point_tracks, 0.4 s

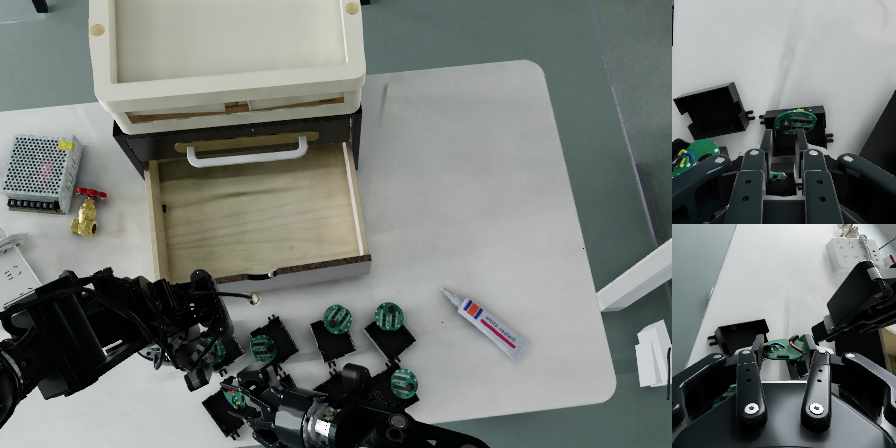R -143 244 947, -77 -6 64, -18 -94 -30, 42. L -195 186 971, 13 35 93, -41 -83 37, 22. Camera 1048, 0 -32 -95
0: (296.9, 416.5, 0.870)
1: (239.9, 414.9, 0.956)
2: (230.0, 377.0, 0.938)
10: (171.7, 336.7, 0.860)
11: (196.8, 339.3, 0.979)
12: (206.5, 365.5, 0.964)

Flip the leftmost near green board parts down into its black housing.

0: (281.4, 423.7, 0.883)
1: (216.4, 423.7, 0.954)
2: (227.4, 387.4, 0.968)
10: (171.8, 336.7, 0.860)
11: (196.8, 338.9, 0.979)
12: (206.6, 365.5, 0.964)
